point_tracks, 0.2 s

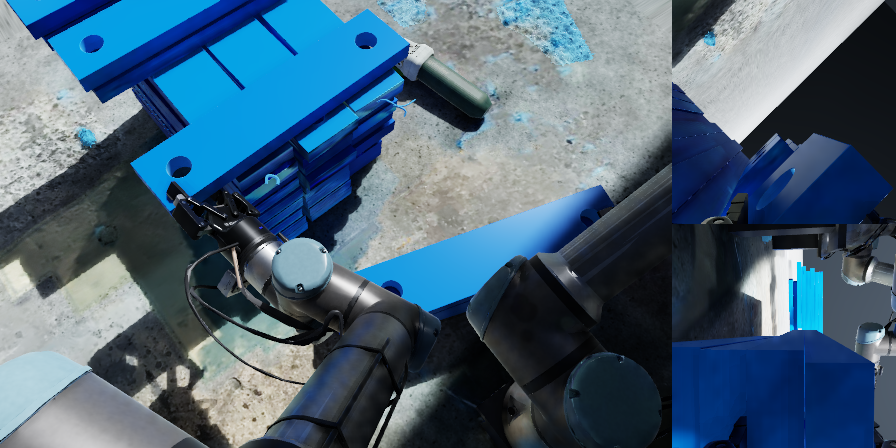R 497 0 1058, -95 32 -5, -8 -39 -92, 69. L -232 -60 879, -70 -64 30, -50 15 -85, 69. Camera 1100, 0 -42 -91
0: (653.2, 203.7, 1.065)
1: (587.9, 232.5, 1.099)
2: (604.4, 214.4, 1.017)
10: (239.1, 235.5, 0.844)
11: (168.5, 189.2, 0.841)
12: (209.4, 183.9, 0.918)

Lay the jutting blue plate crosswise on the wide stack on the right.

0: (653.2, 203.7, 1.065)
1: (591.3, 228.8, 1.081)
2: (600.6, 218.5, 1.035)
10: (239.3, 236.3, 0.846)
11: (178.5, 189.0, 0.861)
12: (201.4, 185.8, 0.904)
